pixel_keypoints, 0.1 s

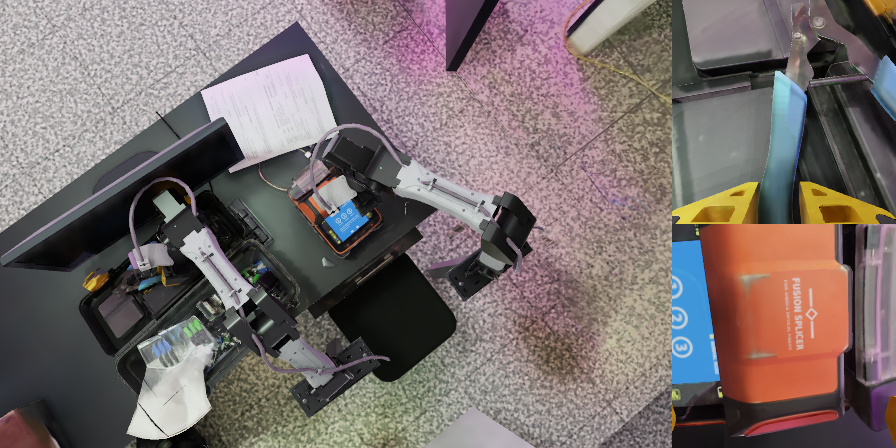R 20 -86 1306, -31 11 95, -59 -80 -10, 93. L -380 113 1304, -54 58 61, -45 -81 37, 16. Camera 1429, 0 -11 -99

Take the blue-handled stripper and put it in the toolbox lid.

R528428500525475500493410500 L352532509329570507333582511
